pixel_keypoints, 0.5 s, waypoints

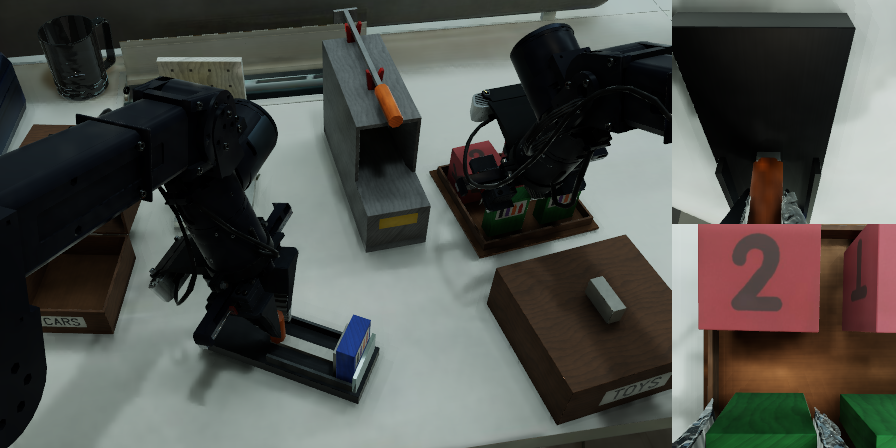R 194 -30 776, -13 35 93, 95 -21 21, 44. L -58 95 670, 29 73 61, 37 -68 63, 15. Camera 602, 0 -68 -73

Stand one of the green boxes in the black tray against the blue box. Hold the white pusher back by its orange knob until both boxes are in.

R730306413656404426702389425 L366498510422615506410647514
